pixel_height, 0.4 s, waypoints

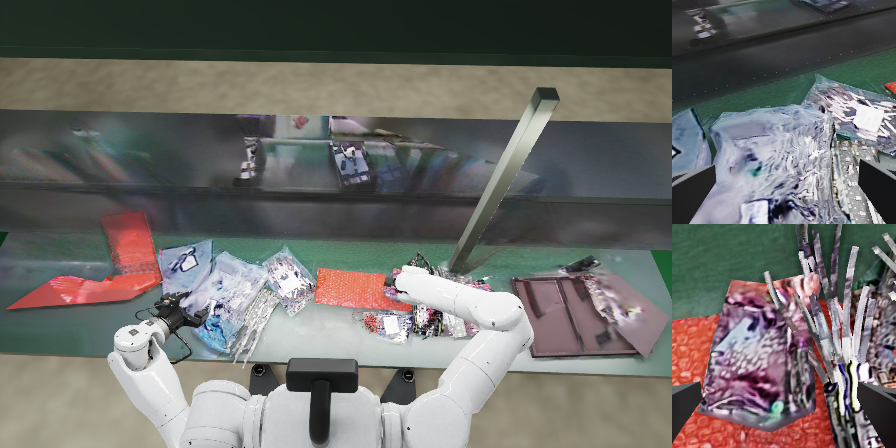R 233 1299 567, 8 92 39, 97 2 -26, 89. L -433 1146 464, 32 58 75, 91 2 -41, 90. Camera 1387, -1 84 54, 100 1 0

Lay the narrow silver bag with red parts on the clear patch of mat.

R394284065490510501499
